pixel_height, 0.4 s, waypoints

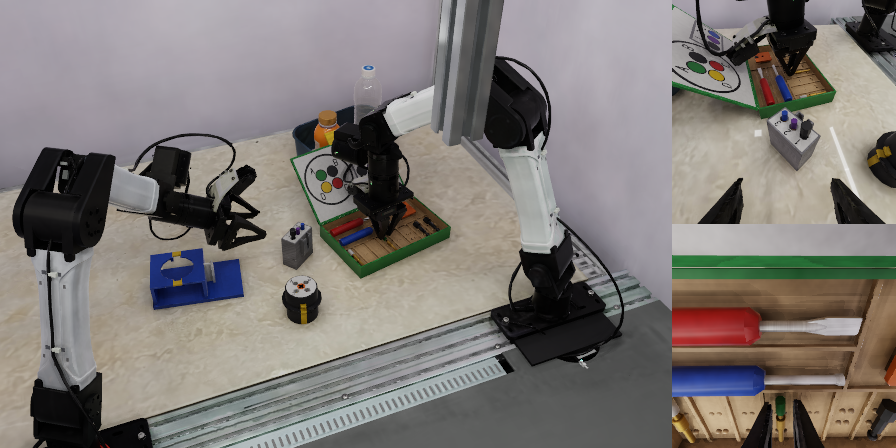R 89 881 1026, 4 100 -6, 84 0 54, 17. L -154 809 968, 86 45 24, 27 -1 -96, 60. Camera 909, 0 64 77, 100 1 0

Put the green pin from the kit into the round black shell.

R384232029500500500483 L255223100500500501500
